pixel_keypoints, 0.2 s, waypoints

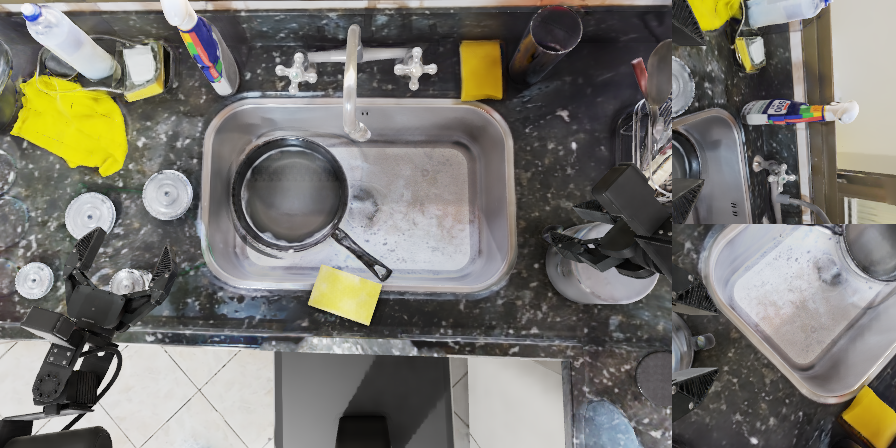R 359 -3 704, -17 -16 97, 70 -72 1, 50. L -303 6 717, 25 -89 38, 97 24 -8, 108. Camera 1017, -6 -13 -99

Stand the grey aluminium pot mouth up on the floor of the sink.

R788500510718526511748471514
